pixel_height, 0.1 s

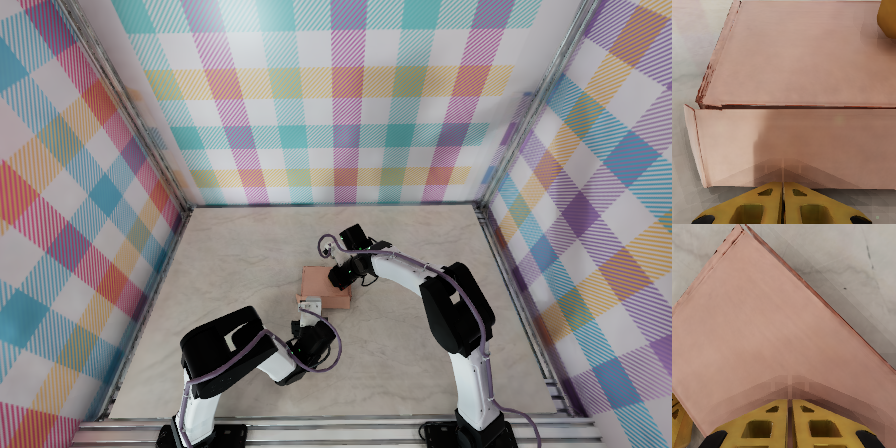R -13 806 455, -51 84 18, 67 26 69, 0. L -77 849 372, 1 45 89, 100 2 -2, 0. Camera 860, -1 77 64, 100 1 0

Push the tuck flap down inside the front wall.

R335281049497500499500 L313312011500500501500
